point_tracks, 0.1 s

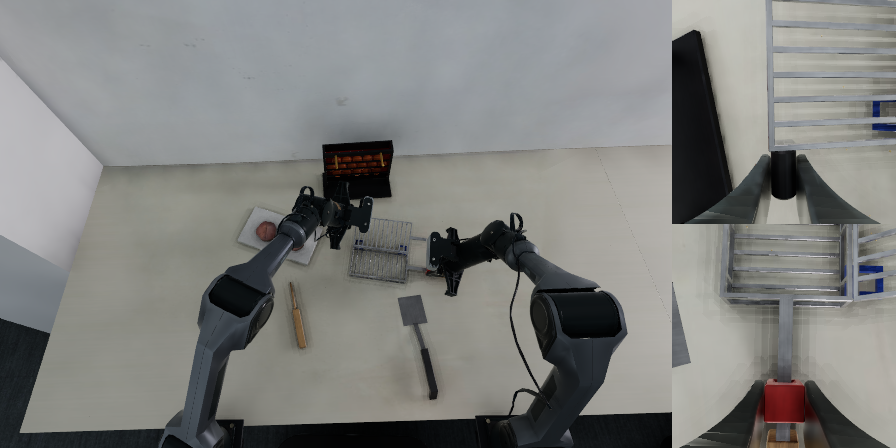R 238 110 936, -40 36 84, 15 -88 45, 20. L 35 -16 979, 36 6 93, -14 99 -1, 12. Camera 915, -2 -46 -89
0: (465.9, 254.3, 0.835)
1: (432.1, 276.3, 0.927)
2: (432.7, 261.2, 0.945)
10: (332.6, 213.8, 0.867)
11: (348.8, 223.9, 0.978)
12: (350.5, 211.5, 0.979)

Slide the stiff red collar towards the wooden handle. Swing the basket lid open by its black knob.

0: (464.9, 254.0, 0.834)
1: (430.9, 280.2, 0.921)
2: (431.9, 257.0, 0.948)
10: (332.3, 212.9, 0.870)
11: (348.0, 227.2, 0.982)
12: (350.9, 206.0, 0.982)
